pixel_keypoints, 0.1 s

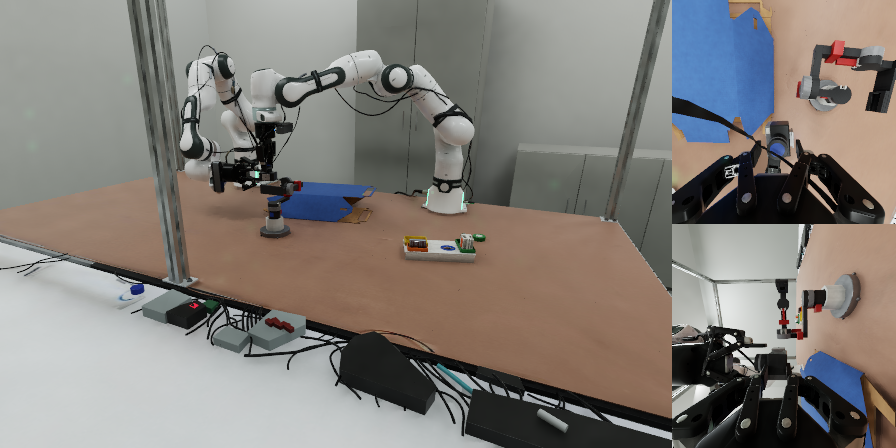R -291 -192 1530, 93 11 -35, 1 95 32, 32. L -266 -216 1507, 0 95 32, -22 31 -92, 60. Camera 487, 0 -95 -32

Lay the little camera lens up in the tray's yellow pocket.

R401424500426423503427431497 L431368500428419496437412503
